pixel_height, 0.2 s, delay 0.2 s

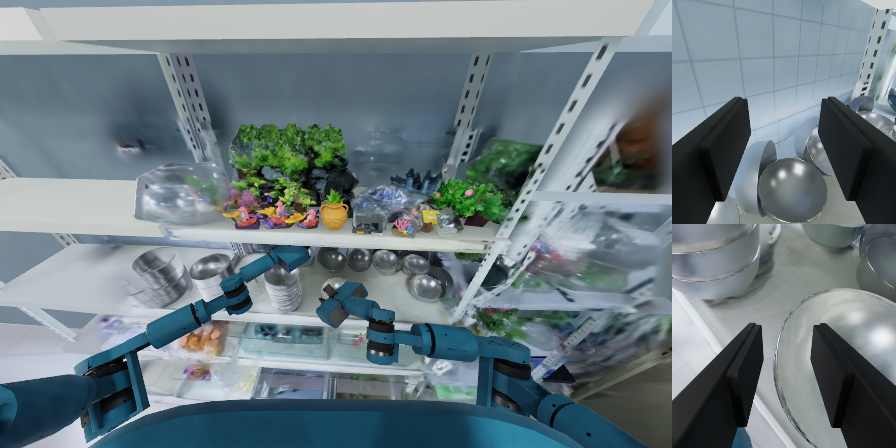R -34 628 440, -46 65 60, 71 -13 69, 28. L -90 487 598, 69 4 73, 73 -2 -69, 40. Base. Camera 712, 0 58 81, 100 0 0

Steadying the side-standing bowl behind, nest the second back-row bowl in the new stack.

R327293112501500500499 L311237224500500500501 B500500500
